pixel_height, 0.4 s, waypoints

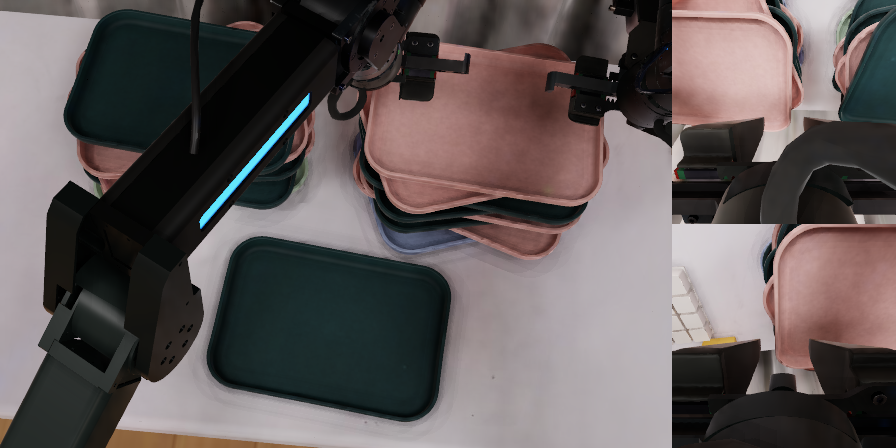R 287 733 483, -3 93 38, -99 -9 14, 40. L 65 730 524, 17 88 45, -98 10 17, 40. Camera 898, 3 90 44, 100 -3 0

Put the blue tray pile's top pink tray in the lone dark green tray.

R608121155497501501500 L379084154496500501499
